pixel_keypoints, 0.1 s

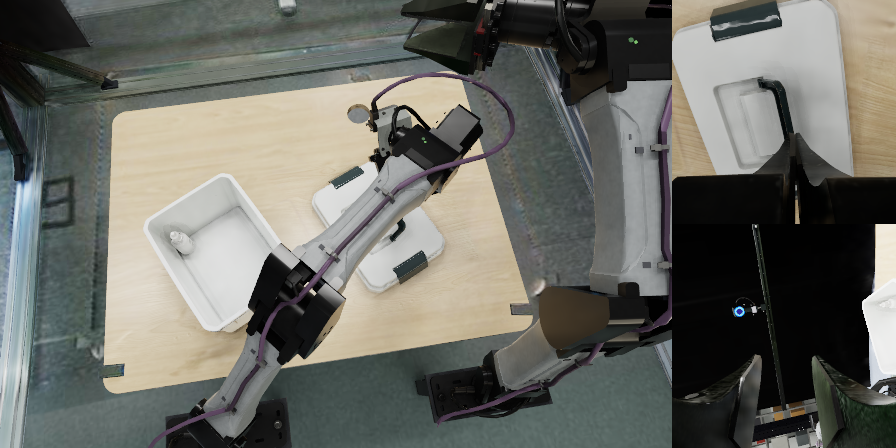R 90 -225 488, -90 -30 33, 18 44 88, 42. L 100 -60 790, -21 -13 97, 92 -35 16, 0. Camera 826, 0 -34 -94

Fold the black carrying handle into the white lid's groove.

R690228500 L582463538564454534555459535
